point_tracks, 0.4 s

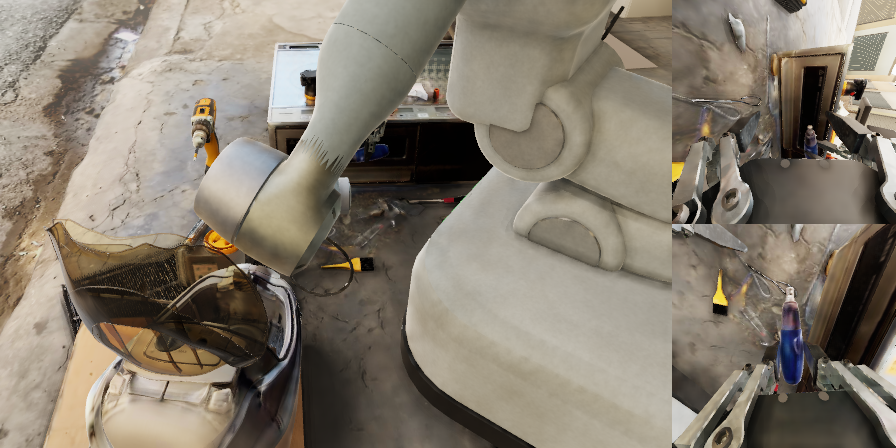R 62 -155 1164, -9 75 65, -33 -64 69, 32. L -50 -92 1114, -4 -16 99, -2 -99 -16, 89. Camera 795, 0 -76 -65
0: (371.6, 105.1, 1.086)
1: (368.6, 160.5, 1.146)
2: (360.0, 147.6, 1.182)
10: (312.1, 185.5, 0.996)
11: (311.8, 154.2, 1.105)
12: (313.0, 206.0, 1.123)

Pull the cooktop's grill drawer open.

0: (395.2, 79.9, 1.064)
1: (388.1, 134.4, 1.134)
2: (386.6, 129.6, 1.149)
10: (329.5, 204.8, 1.068)
11: (327.4, 159.6, 1.152)
12: (328.5, 205.7, 1.200)
